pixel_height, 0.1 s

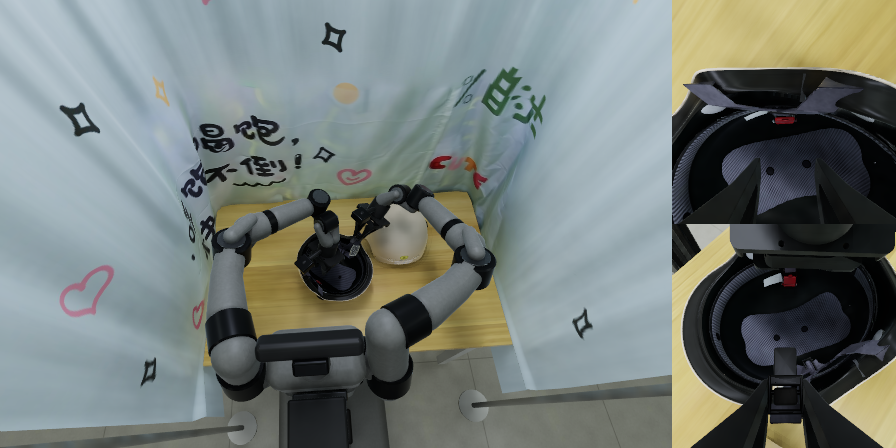R 56 1019 502, -52 71 -48, -67 0 74, 21. L -63 1070 412, -22 94 -27, -67 5 74, 34. Camera 1221, -1 88 47, 100 2 0

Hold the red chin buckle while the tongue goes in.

R359237200500500500479 L321268151500500500501
